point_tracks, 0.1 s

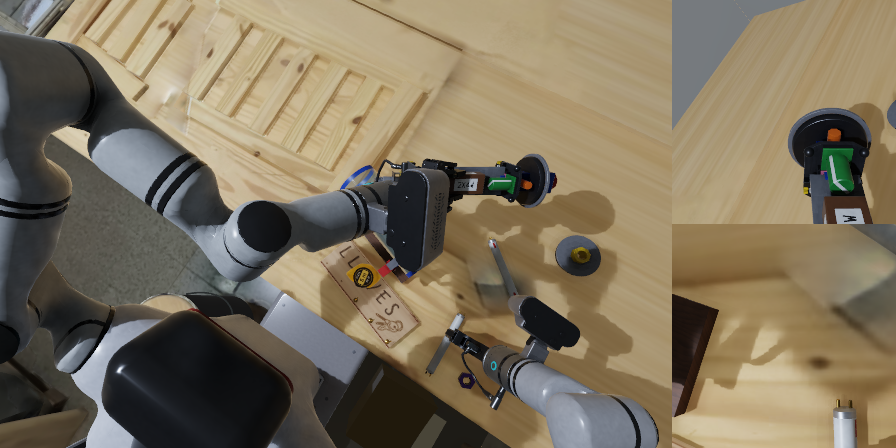R 240 225 671, -12 6 99, 84 54 7, 26. L 172 -57 504, 78 -22 59, 1 94 35, 30. Camera 763, -10 -20 -97
0: (493.6, 359.7, 0.552)
1: (449.1, 333.1, 0.669)
2: (468.0, 345.3, 0.672)
10: (398.8, 200.1, 0.433)
11: (451.5, 201.5, 0.513)
12: (455.3, 168.4, 0.495)

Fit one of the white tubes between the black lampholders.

0: (493.3, 353.3, 0.558)
1: (449.3, 328.0, 0.676)
2: (467.9, 339.8, 0.679)
10: (398.9, 200.1, 0.433)
11: (452.8, 191.9, 0.507)
12: (454.3, 178.6, 0.500)
